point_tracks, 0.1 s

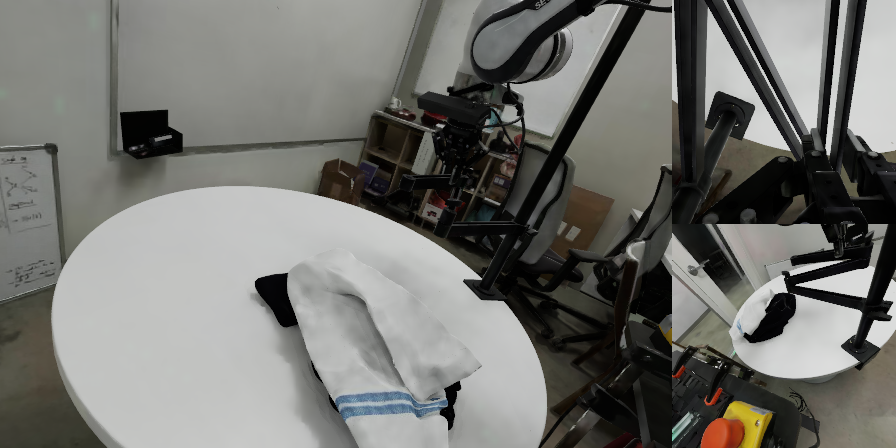R 249 -103 793, -11 86 50, -65 -44 62, 18. Camera 408, 27 -87 -41
0: (465.5, 122.4, 0.733)
1: (457.0, 180.3, 0.781)
2: (442.3, 173.9, 0.805)

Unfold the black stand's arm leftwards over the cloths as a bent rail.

0: (427.2, 110.4, 0.723)
1: (412.8, 166.5, 0.784)
2: (404.7, 162.8, 0.792)
